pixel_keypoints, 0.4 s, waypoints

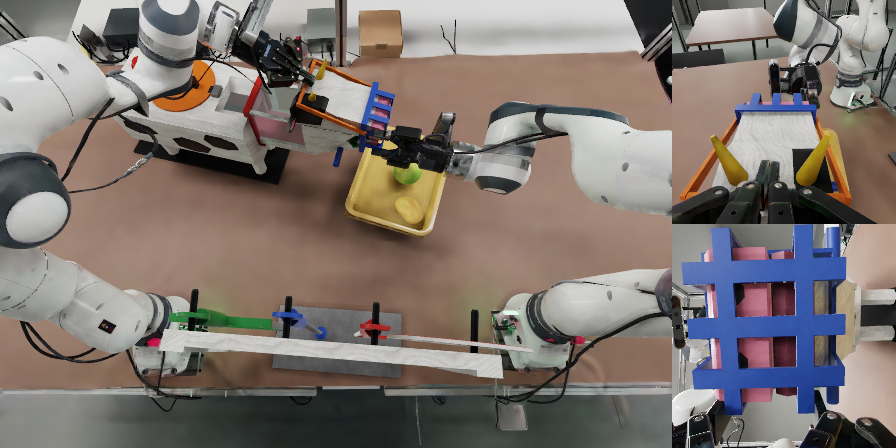R 96 -197 819, -97 -23 10, 2 35 94, 64. L -62 -329 769, 86 37 37, -25 91 -33, 0. Camera 1040, -2 -35 -94

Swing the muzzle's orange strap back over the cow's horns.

R587395498542360486537397509 L423249508470296511472289508
